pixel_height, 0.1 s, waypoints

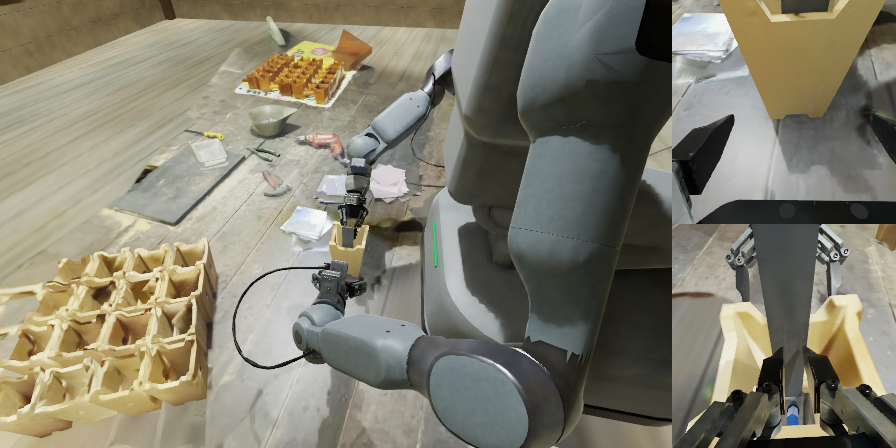R 33 678 603, -17 57 -80, -98 -1 20, 17. L 18 716 529, 17 51 84, 98 1 -20, 101. Camera 809, 0 70 71, 100 0 0

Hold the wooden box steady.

R350230170500500500501 L343272094501500500501
